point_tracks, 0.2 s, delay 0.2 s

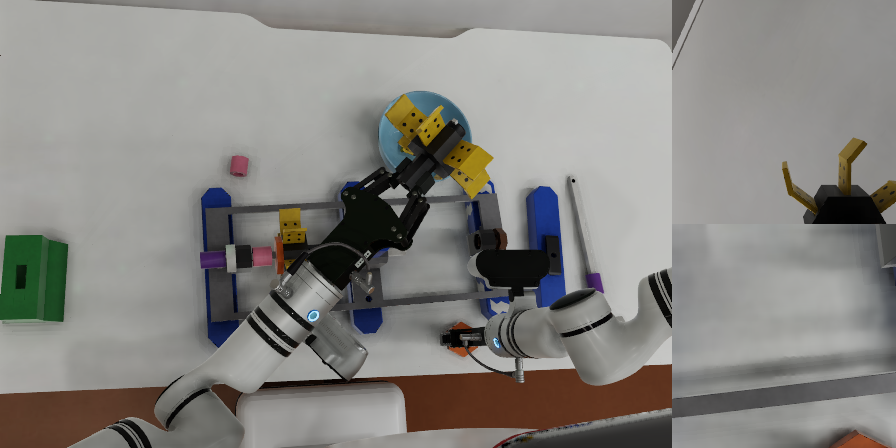R 198 177 905, -17 22 96, 98 -1 18, 47. L 79 -46 611, 68 -73 6, -65 -55 53, 22. Camera 892, 17 -23 -96
0: (499.1, 335.5, 0.790)
1: (444.3, 339.8, 0.899)
2: (485.3, 338.0, 0.911)
10: (334.1, 264.8, 0.604)
11: (398.1, 169.3, 0.622)
12: (427.0, 190.0, 0.600)

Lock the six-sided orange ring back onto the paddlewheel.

0: (499.2, 336.8, 0.789)
1: (459.0, 340.7, 0.903)
2: (472.5, 340.1, 0.906)
10: (334.3, 264.9, 0.604)
11: (405.6, 174.5, 0.616)
12: (419.4, 184.4, 0.606)
